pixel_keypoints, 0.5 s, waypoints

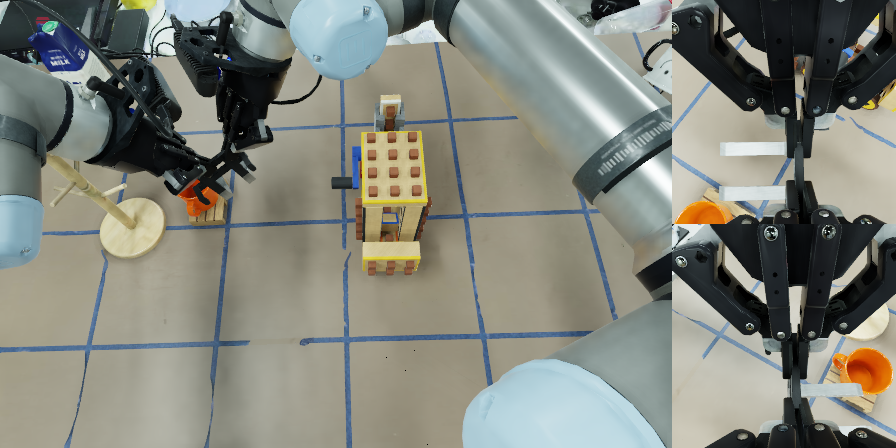R -153 -106 626, -39 62 68, -52 -76 39, 6. L -189 -82 624, 46 13 88, 52 77 -38, 6. Camera 802, -5 -42 -91

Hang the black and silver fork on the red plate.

R416286499398398501392383497 L298378499377431494365399505
